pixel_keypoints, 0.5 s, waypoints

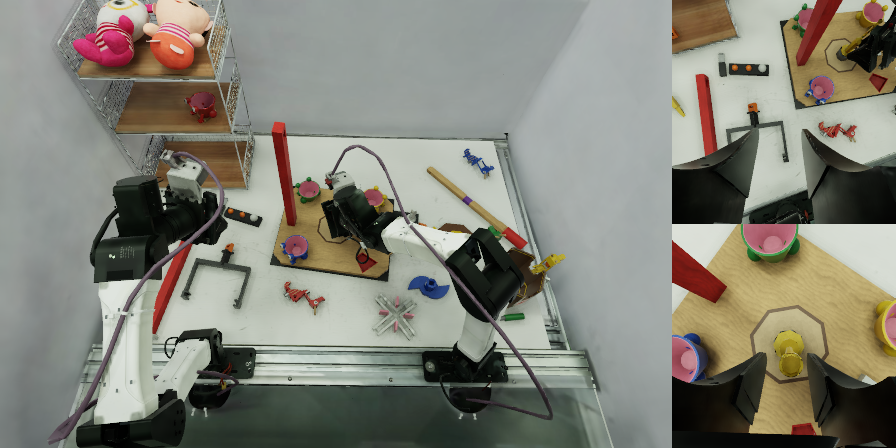R 7 -10 1016, -38 -27 89, 89 -38 26, 42. L -256 -9 764, 30 -36 88, 95 23 -23, 45. Camera 953, 3 -51 -86

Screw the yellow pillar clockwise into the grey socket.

R540485528500509485507478503 L338528500391499501365489499
